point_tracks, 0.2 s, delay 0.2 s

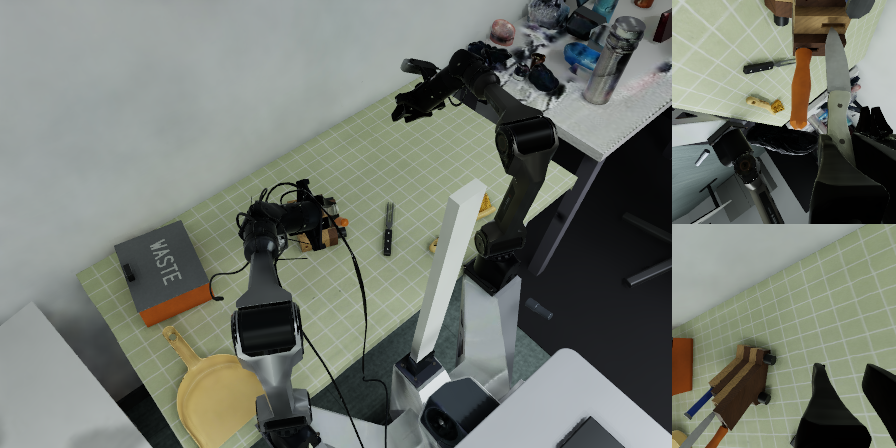R 162 -265 1355, -54 34 77, 81 -3 58, 33. L -11 -27 1165, 57 -12 81, -24 -97 3, 18. Camera 1147, 0 -61 -79
0: (435.3, 90.5, 1.263)
1: (393.9, 115.1, 1.339)
2: (409.9, 117.0, 1.370)
10: (294.8, 217.7, 1.068)
11: (328.4, 202.5, 1.166)
12: (332.8, 220.1, 1.165)

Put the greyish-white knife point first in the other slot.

10: (294.4, 217.1, 1.078)
11: (328.1, 204.9, 1.176)
12: (331.0, 216.0, 1.176)
